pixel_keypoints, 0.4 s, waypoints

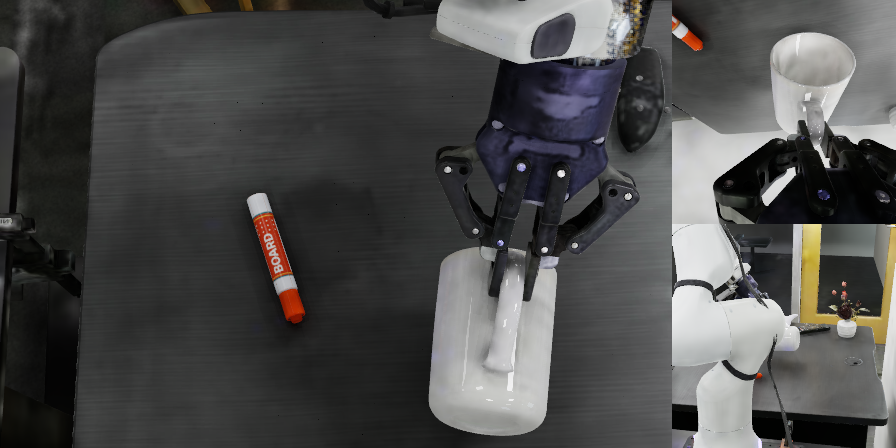R 121 37 639, -11 88 47, 99 16 -5, 17. Camera 760, 1 -35 -94

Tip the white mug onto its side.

R709345503657580502686588504
